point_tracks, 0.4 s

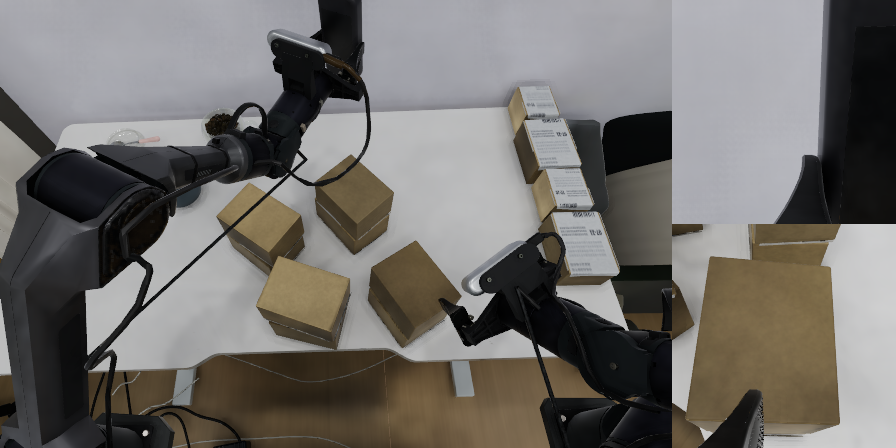R 197 83 581, -31 -19 93, 81 -57 16, 99. L 6 -276 637, 46 -82 35, 89 39 -25, 62. Camera 770, -3 -48 -88
0: (541.9, 317.0, 0.469)
1: (443.2, 308.5, 0.572)
2: (507.4, 258.6, 0.591)
10: (301.6, 100.5, 0.596)
11: (363.7, 52.7, 0.627)
12: (316.5, 37.4, 0.647)

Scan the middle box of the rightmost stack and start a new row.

0: (535.8, 323.3, 0.462)
1: (433.5, 319.8, 0.558)
2: (495.1, 267.3, 0.586)
10: (301.5, 100.5, 0.596)
11: (358.5, 51.0, 0.629)
12: (321.2, 39.0, 0.645)
